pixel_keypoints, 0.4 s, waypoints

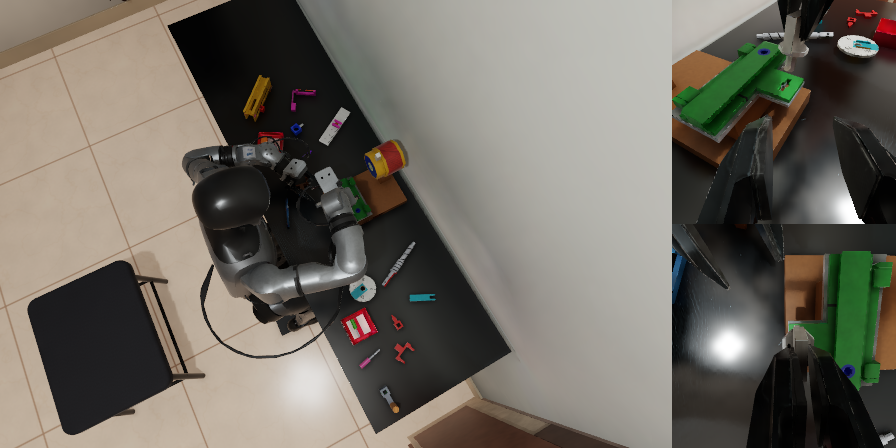R -2 -60 1182, -8 -2 100, 88 -46 7, 7. L -59 -88 1224, 77 62 17, -57 78 -25, 36. Camera 1257, 0 -28 -96

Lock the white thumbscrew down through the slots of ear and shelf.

R507458503500470503506465503 L447413499474465500486439500
